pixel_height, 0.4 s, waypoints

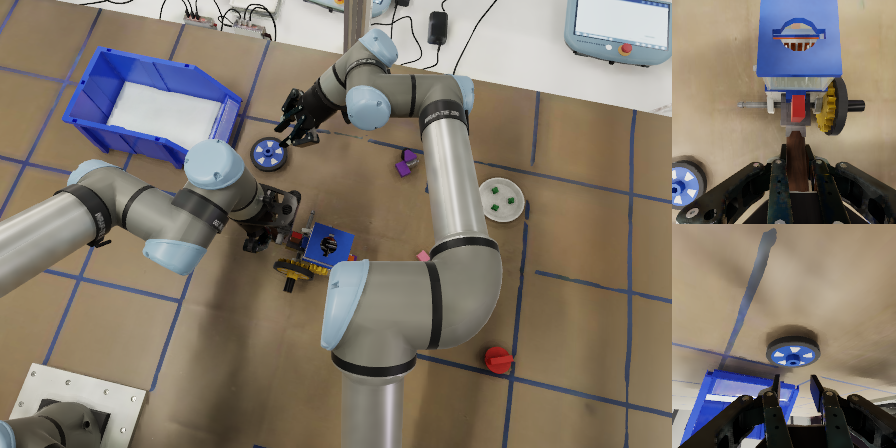R -121 891 499, -67 71 -21, 30 0 -95, 39. L -131 867 260, 15 99 -4, -26 0 -97, 23. Camera 972, 0 95 31, 100 0 0

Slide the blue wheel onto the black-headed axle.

R281138075500500500501 L272233105500500500478
